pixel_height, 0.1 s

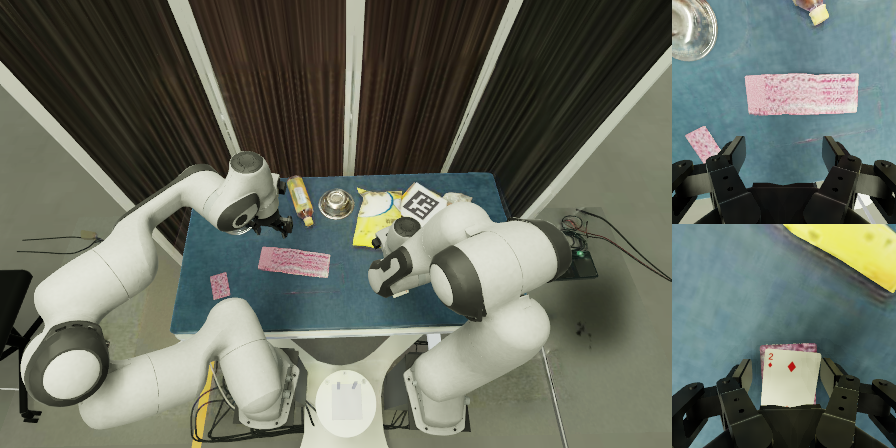R 183 1159 445, 1 100 -1, 89 0 46, 61. L -191 948 491, 0 100 0, 99 0 -15, 68. Camera 1189, 0 88 48, 100 0 0

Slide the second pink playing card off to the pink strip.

R392274033501498500499 L272232241500500500501
